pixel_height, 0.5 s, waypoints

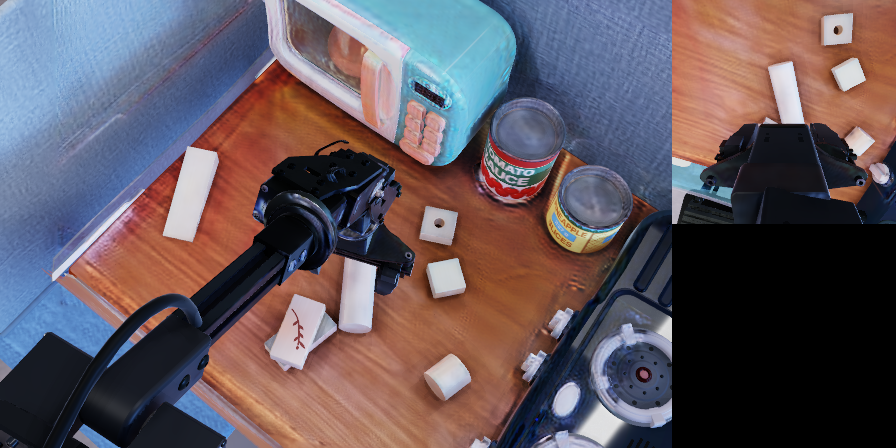R 13 693 275, 0 100 0, 95 0 -31, 48. Camera 778, 0 91 41, 100 0 0

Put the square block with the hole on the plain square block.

R439203062500492499501
